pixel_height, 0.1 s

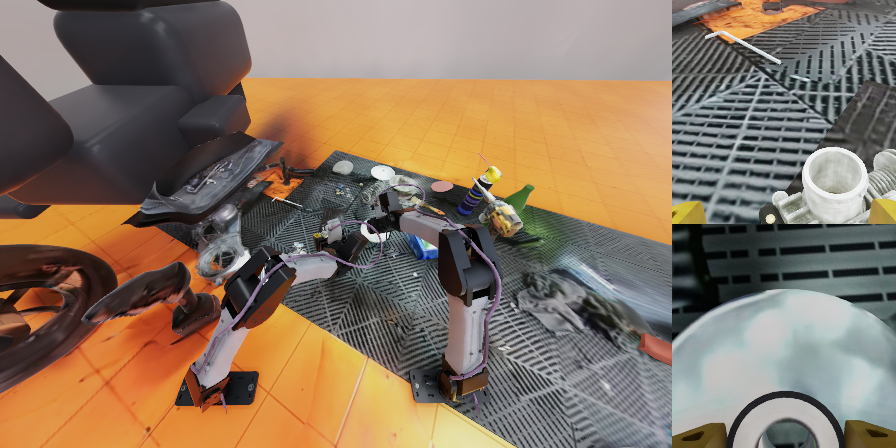R 179 650 529, -13 83 54, 97 0 24, 43. L -36 609 459, -43 26 87, 90 6 43, 59. Camera 700, 1 77 64, 100 -1 0

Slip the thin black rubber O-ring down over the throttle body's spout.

R376227045499499500495 L321233130494511494501
